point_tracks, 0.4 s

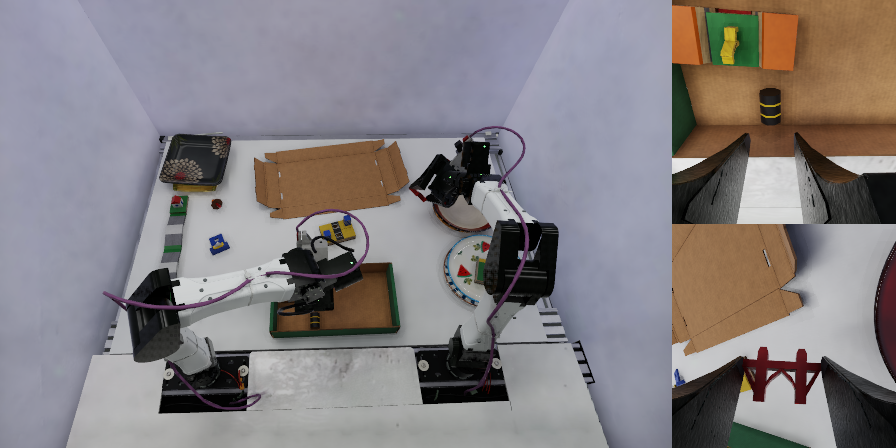R 239 -95 1031, -37 -18 91, 76 50 41, 59. L -50 189 878, -2 18 98, 100 -4 3, 35. Camera 953, 1 -51 -86
0: (449.8, 194.8, 0.922)
1: (412.2, 182.4, 1.015)
2: (431.1, 197.6, 1.048)
10: (312.9, 305.1, 0.760)
11: (326.5, 302.8, 0.879)
12: (303.4, 303.9, 0.877)

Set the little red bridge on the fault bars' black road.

0: (419.6, 192.6, 0.914)
1: (388.9, 196.2, 1.019)
2: (396.5, 207.5, 1.025)
10: (312.9, 305.1, 0.760)
11: (326.5, 302.8, 0.879)
12: (303.3, 303.9, 0.877)
